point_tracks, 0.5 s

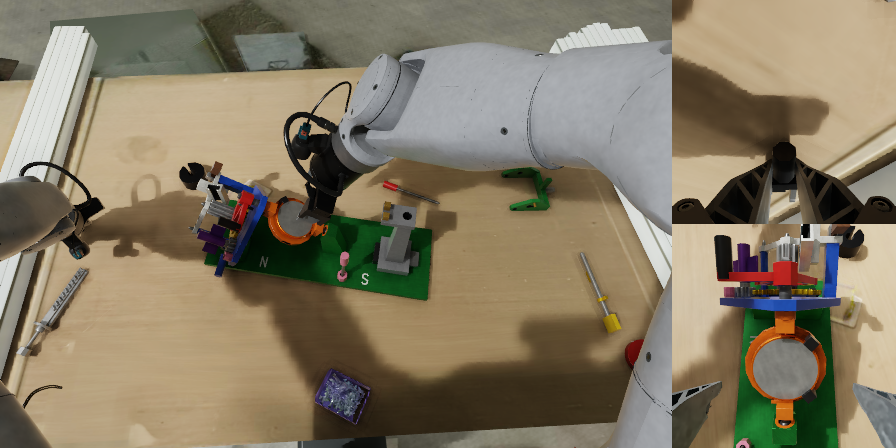R -49 -46 654, -48 34 81, 17 -87 47, 83. L -533 -1 829, -32 5 95, -78 55 -30, 13. Camera 757, 0 -46 -89
0: (342.9, 160.8, 0.558)
1: (299.2, 222.9, 0.631)
2: (312.1, 169.7, 0.678)
10: (55.9, 219.8, 0.716)
11: (67.3, 228.0, 0.824)
12: (83.3, 219.1, 0.834)

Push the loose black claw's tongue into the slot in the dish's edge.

0: (342.9, 160.9, 0.558)
1: (299.2, 223.1, 0.631)
2: (312.0, 169.9, 0.678)
10: (39.4, 206.7, 0.675)
11: (57.1, 215.3, 0.786)
12: (67.2, 209.7, 0.791)
